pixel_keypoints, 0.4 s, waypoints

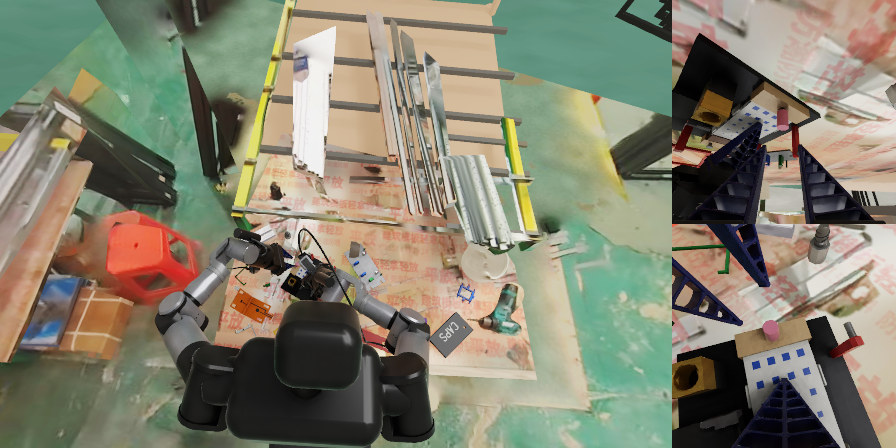R -116 196 1395, -47 -11 87, 71 -64 31, 0. L -177 151 1355, 47 25 84, -25 -88 40, 33. Camera 1379, 1 -42 -91

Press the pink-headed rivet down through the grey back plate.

R486583502471576503475571503 L440551514457551512459565515
